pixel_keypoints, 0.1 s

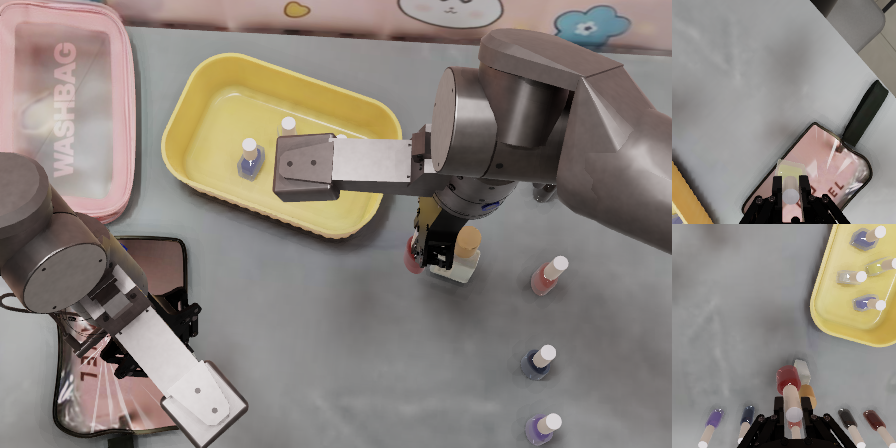R 79 10 808, -10 29 95, 9 -95 30, 16. L -147 117 814, 16 45 88, -73 65 -20, 15. Camera 966, 0 -30 -95

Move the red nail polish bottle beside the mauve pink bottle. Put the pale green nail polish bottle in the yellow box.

R641432487607519491608479487 L293587506334673508350649504
